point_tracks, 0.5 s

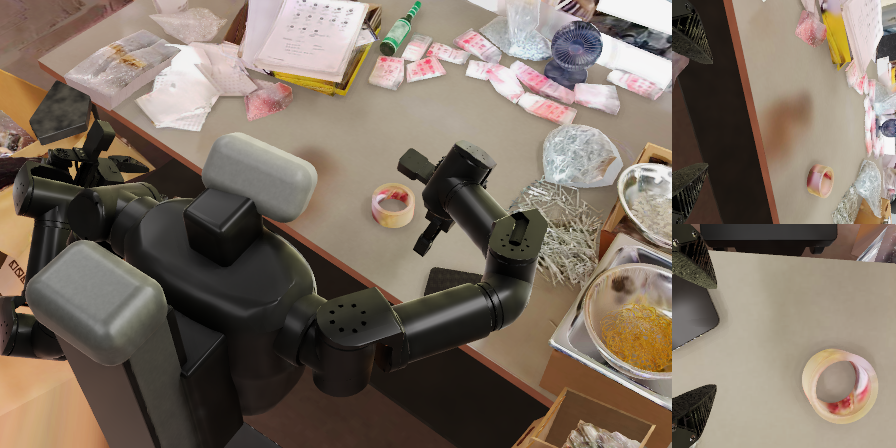R 210 34 1817, -11 47 88, 62 -66 43, 92. L -379 -85 1825, 70 4 72, 53 65 -55, 92. Camera 1517, 0 -64 -77
0: (446.2, 213.0, 1.711)
1: (418.7, 257.2, 1.793)
2: (448.2, 222.4, 1.841)
10: (111.5, 180.3, 1.739)
11: (171.6, 201.1, 1.794)
12: (150.2, 168.5, 1.856)

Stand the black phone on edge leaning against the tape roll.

0: (469.1, 233.4, 1.682)
1: (456.9, 288.2, 1.748)
2: (472.2, 246.5, 1.809)
